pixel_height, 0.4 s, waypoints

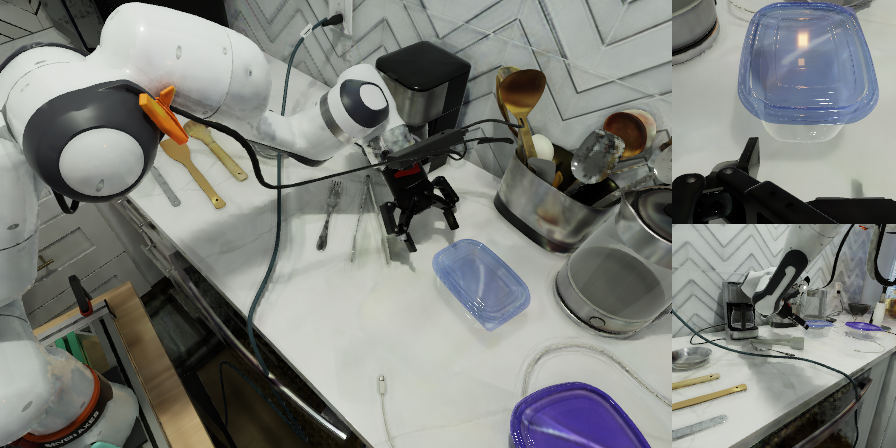R 187 585 441, 44 58 -68, -84 2 -54, 95. Camera 654, 0 77 64, 100 0 0

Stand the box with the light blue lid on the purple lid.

R442251043492499497499
